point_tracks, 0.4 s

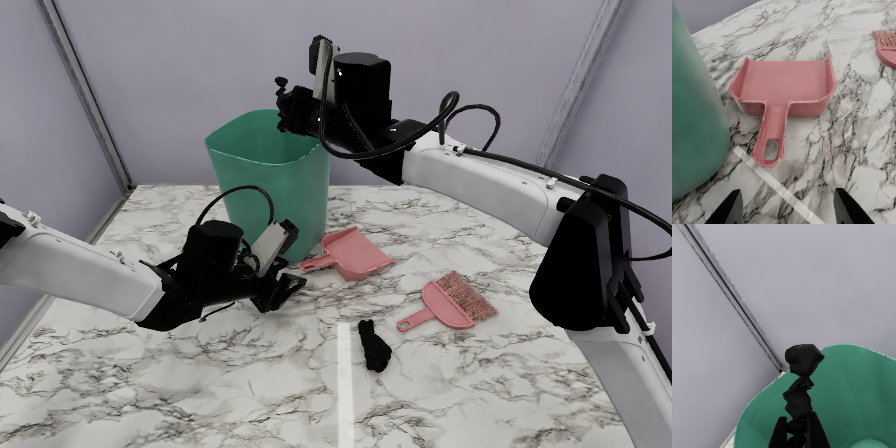R -87 -207 606, -68 -44 58, 65 -2 76, 9. L -83 92 663, 64 -1 77, 65 54 -53, 53. Camera 568, 1 -77 -64
0: (332.6, 122.1, 0.536)
1: (278.5, 100.7, 0.595)
2: (291.3, 104.8, 0.617)
10: (236.7, 282.1, 0.571)
11: (303.1, 285.6, 0.644)
12: (280.5, 261.9, 0.682)

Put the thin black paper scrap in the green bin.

0: (332.3, 121.0, 0.534)
1: (279.8, 99.3, 0.595)
2: (288.7, 102.2, 0.610)
10: (238.3, 280.1, 0.570)
11: (304.8, 282.9, 0.643)
12: (282.1, 259.5, 0.681)
